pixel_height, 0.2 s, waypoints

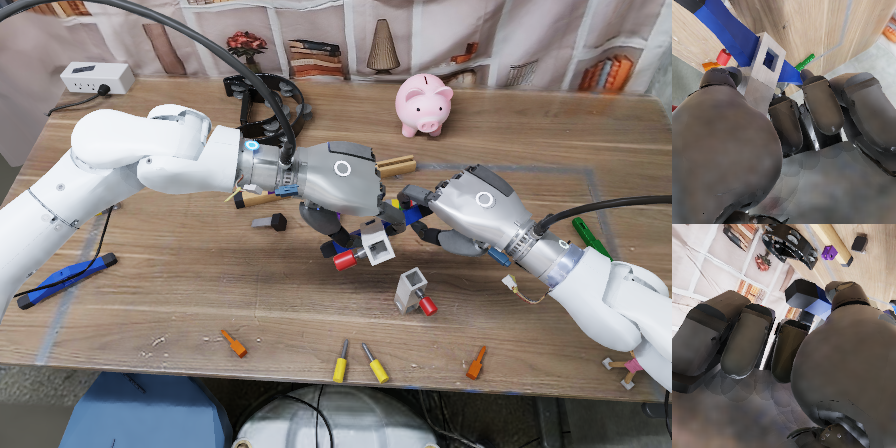R 110 562 370, -44 76 48, 40 65 -65, 18, tips -34 -151 232, -35 -178 232, -9 -140 134, 11 -142 126, 27 -153 114. L 52 549 329, 32 95 5, 91 -32 27, 31, tips -40 149 227, -40 189 228, -13 148 138, 9 151 137, 24 157 119. Camera 786, 0 85 53, 100 0 0

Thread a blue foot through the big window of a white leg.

R408217224500499500482t500500500 L374235237500500499469
